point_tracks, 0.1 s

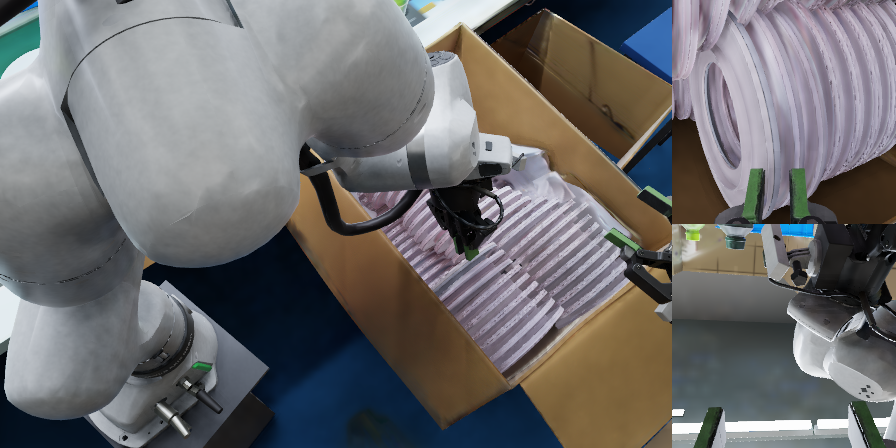R 383 -13 675, -73 -62 29, -68 71 -18, 71. L 218 41 861, 30 72 63, 53 42 -74, 18. Camera 863, 0 -42 -91
0: (714.9, 273.7, 0.640)
1: (648.8, 189.5, 0.683)
2: (608.3, 238.9, 0.667)
10: (455.6, 193.9, 0.786)
11: (475.1, 253.6, 0.847)
12: (458.6, 243.2, 0.875)

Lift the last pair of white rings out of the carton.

0: (715.0, 273.6, 0.640)
1: (648.8, 189.4, 0.683)
2: (608.3, 239.1, 0.667)
10: (455.4, 198.9, 0.795)
11: (474.7, 258.0, 0.855)
12: (458.1, 247.3, 0.884)
